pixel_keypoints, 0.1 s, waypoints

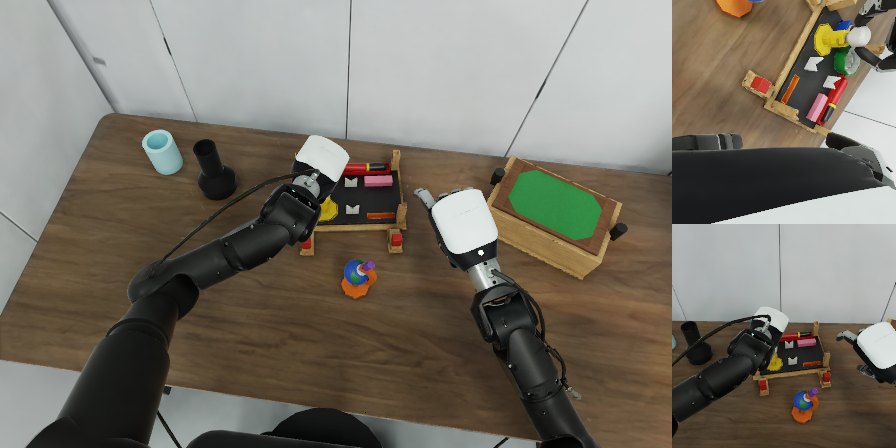R 163 -12 813, -35 0 94, -49 -86 -18, 76, tips -61 102 171, -57 199 166, -39 119 98, -57 126 97, -77 128 95. L -26 -67 905, 0 47 88, 58 -72 38, 26, tips 56 131 170, 52 178 163, 41 124 102, 57 127 101, 77 129 98. Camera 846, 0 -48 -88

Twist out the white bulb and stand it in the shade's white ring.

R634487500604525500578452499t500501500i500499500 L487397502491447496486458506t500500500
